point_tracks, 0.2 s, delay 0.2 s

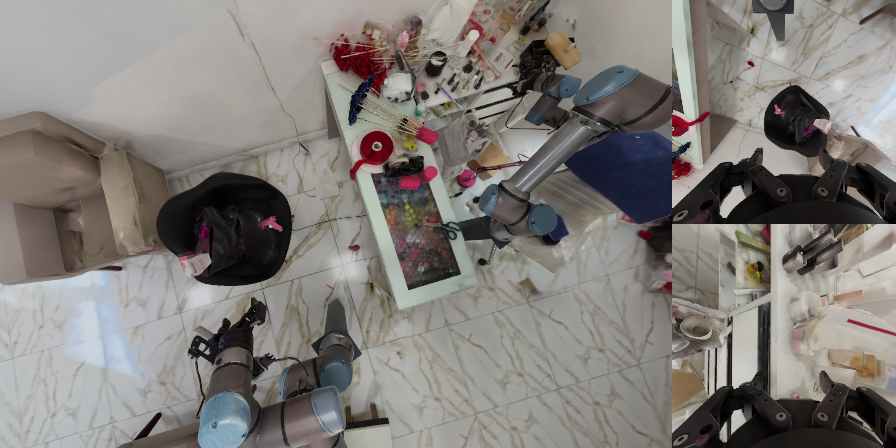R 872 -736 1187, -22 -62 75, -21 -72 -66, 87. L -265 239 665, -28 -30 91, -81 58 -6, 88. Camera 1114, 0 -10 -99
0: (531.4, 80.0, 1.097)
1: (508.4, 87.8, 1.223)
2: (514.4, 63.3, 1.152)
10: (236.6, 342.1, 0.556)
11: (224.7, 321.5, 0.662)
12: (256.9, 298.2, 0.668)

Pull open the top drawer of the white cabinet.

0: (530.1, 79.9, 1.101)
1: (507.3, 87.7, 1.227)
2: (513.2, 63.3, 1.157)
